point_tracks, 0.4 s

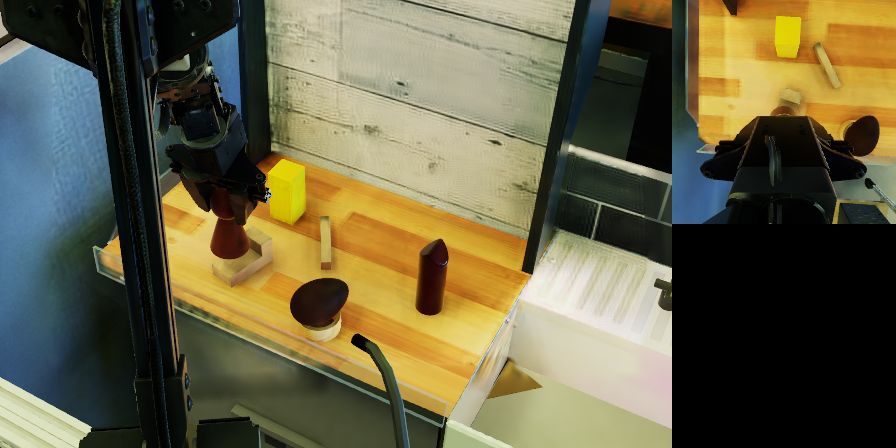R -100 -22 805, 11 57 82, 90 30 -32, 30. Camera 604, 0 -76 -65
0: (196.4, 113.1, 0.707)
1: (204.1, 192.6, 0.813)
2: (250.8, 208.3, 0.796)

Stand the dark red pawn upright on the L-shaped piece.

0: (197.3, 125.0, 0.714)
1: (209.9, 202.8, 0.819)
2: (246.8, 215.1, 0.806)
